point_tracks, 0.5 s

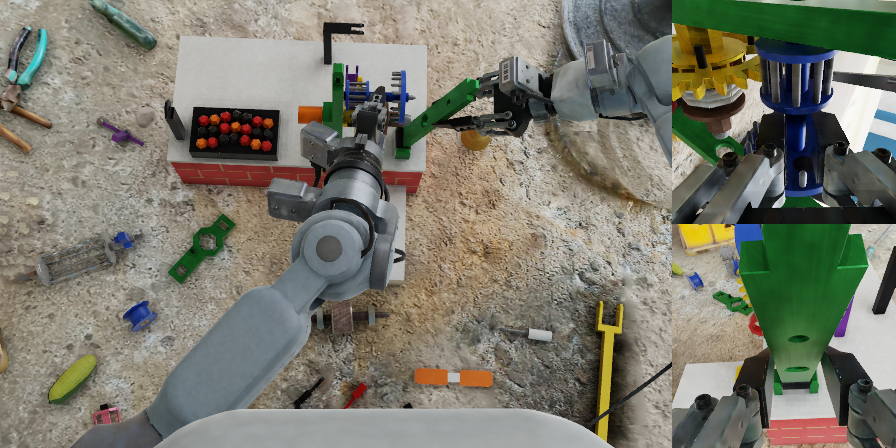R 142 -151 1038, -88 8 46, 4 -96 26, 30. L 58 -169 996, 21 -68 70, 0 -71 -70, 13. Camera 1201, 0 -26 -97
0: (527.3, 99.5, 0.982)
1: (439.6, 130.6, 1.031)
2: (440.0, 96.8, 1.044)
10: (363.9, 152.1, 0.912)
11: (381.0, 85.3, 0.985)
12: (379.9, 106.0, 1.008)

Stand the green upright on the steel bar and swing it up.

0: (513.0, 92.7, 0.965)
1: (429.6, 118.8, 1.031)
2: (429.7, 105.2, 1.036)
10: (361.8, 151.9, 0.913)
11: (377.8, 89.1, 0.990)
12: (377.2, 101.7, 1.004)
